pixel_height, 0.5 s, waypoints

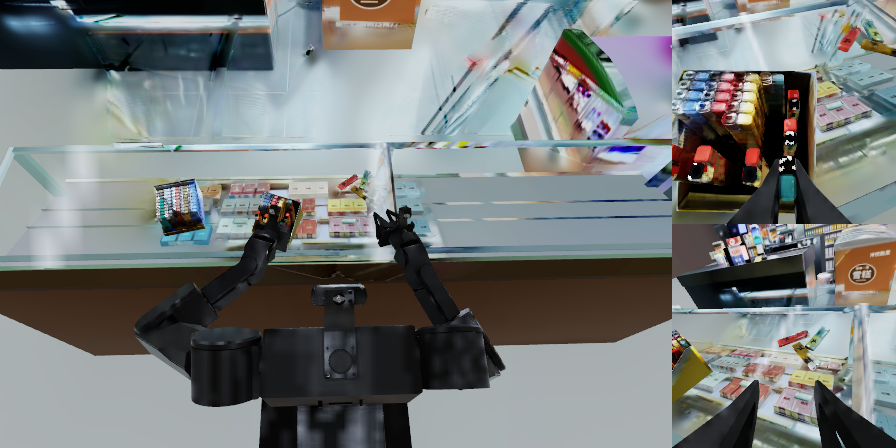R 149 1047 627, -41 20 89, 90 22 37, 41. L -150 1104 620, 25 57 78, 95 0 -31, 9. Camera 1181, 1 87 49, 100 -1 0

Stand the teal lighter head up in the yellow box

R382215134500499501501 L284228070499501499512
